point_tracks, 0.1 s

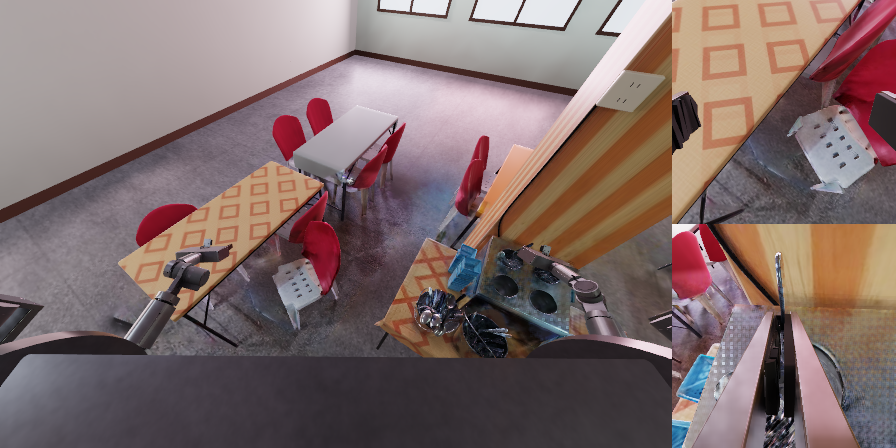R 834 110 1001, 15 -32 94, 94 34 -3, 2. L -530 104 1038, 1 -14 99, 100 -4 -1, 96. Base. Camera 1200, 0 -64 -77
0: (545.9, 261.9, 0.889)
1: (523.9, 248.1, 1.002)
2: (528.8, 249.9, 1.001)
10: (204.0, 254.1, 0.919)
11: (232.0, 246.4, 1.037)
12: (206.6, 247.3, 1.039)
base: (0.000, 0.000, 0.000)

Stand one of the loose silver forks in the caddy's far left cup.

0: (541.9, 263.4, 0.905)
1: (520.9, 249.8, 1.018)
2: (525.2, 251.3, 1.017)
